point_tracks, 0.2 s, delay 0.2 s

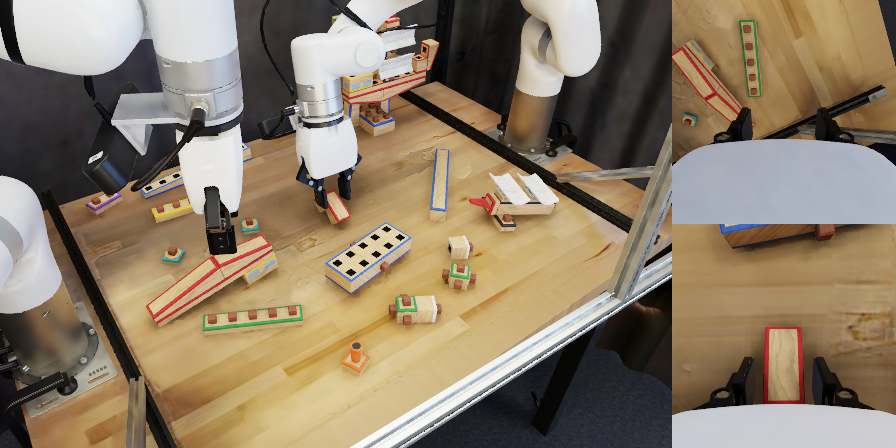R -5 -52 1078, 12 88 47, -83 35 -44, 45. L -137 6 679, -2 77 64, 12 64 -76, 60. Camera 700, 0 -77 -64
0: (325.8, 139.3, 1.022)
1: (347.2, 192.2, 1.092)
2: (319.7, 203.0, 1.064)
10: (211.6, 145.3, 0.602)
11: (222.9, 251.1, 0.648)
12: (225.3, 209.1, 0.709)

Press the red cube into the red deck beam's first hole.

0: (328.5, 127.2, 0.998)
1: (346.8, 179.9, 1.078)
2: (318.7, 190.8, 1.049)
10: (211.7, 145.1, 0.602)
11: (223.0, 251.3, 0.648)
12: (225.4, 208.7, 0.710)
